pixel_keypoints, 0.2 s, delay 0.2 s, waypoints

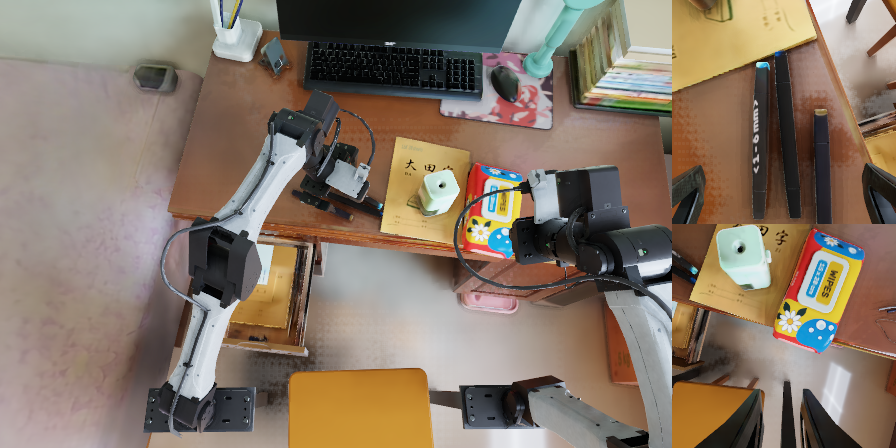R 308 15 714, -7 -7 99, 99 -14 6, 26. L 11 -77 923, 42 36 83, -45 88 -15, 97. Camera 921, 0 -35 -94

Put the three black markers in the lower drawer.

R727527501673517501696511501 L486419574494495558517428573
